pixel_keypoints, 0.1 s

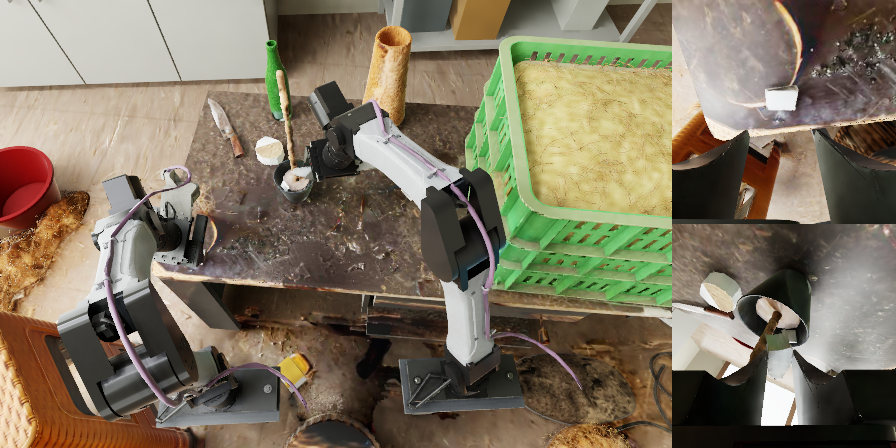R -54 -114 888, -24 15 96, 20 97 -10, 22. L -311 61 861, 11 4 99, 98 18 -11, 62. Camera 850, 0 -48 -88

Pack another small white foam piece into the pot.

R490406508473422503475440505 L321547500371550500332538500
